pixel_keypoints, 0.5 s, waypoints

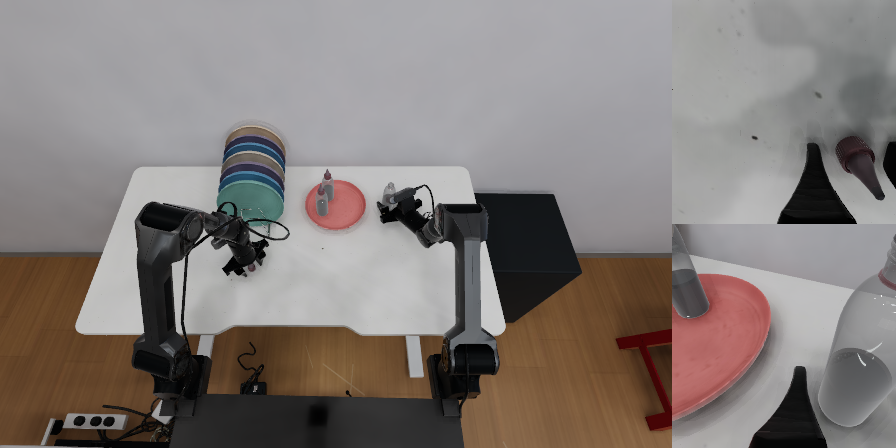R 175 -75 1194, -42 -47 78, 89 -40 24, 67. L -255 129 1094, 1 53 85, 75 -57 35, 48. Camera 1011, -1 -53 -85

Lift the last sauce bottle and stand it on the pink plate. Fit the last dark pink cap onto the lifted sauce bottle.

R573491500547470504558461496 L407536500419561493413568507
